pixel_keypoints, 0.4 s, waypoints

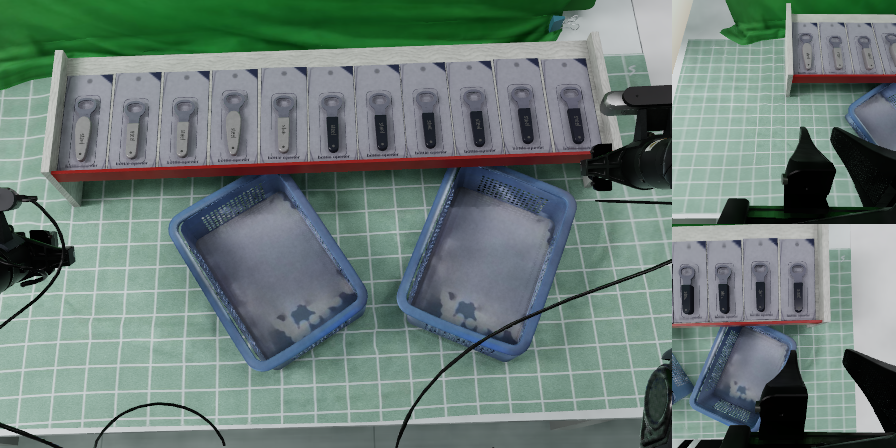R 375 -75 914, 1 -2 100, 100 -4 -1, 60. L -381 21 875, 0 -23 97, 100 -2 0, 34. Camera 1024, 0 -35 -94

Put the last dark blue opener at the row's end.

R831430486755438488819434488 L157566501225524501179526501
